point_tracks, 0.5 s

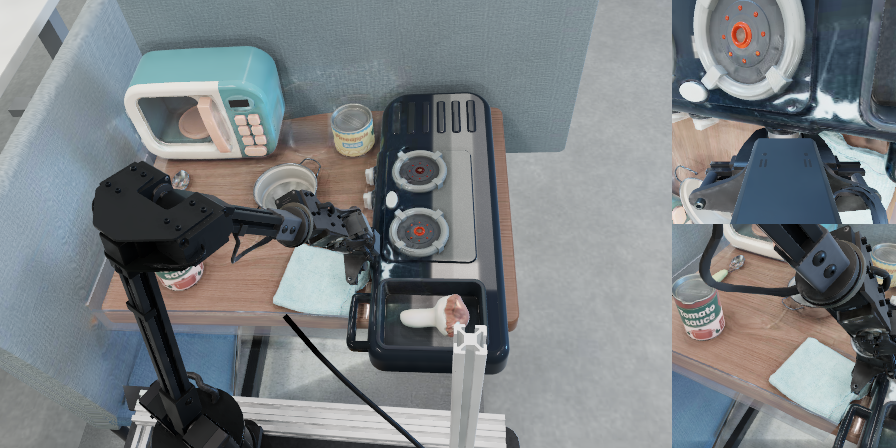R 31 37 868, 22 21 95, -4 98 -20, 27. Camera 744, -13 -60 -79
0: (339.7, 234.2, 0.754)
1: (359.1, 234.3, 0.873)
2: (358.1, 267.5, 0.863)

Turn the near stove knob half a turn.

0: (338.5, 234.2, 0.753)
1: (358.0, 229.8, 0.874)
2: (356.7, 271.3, 0.862)
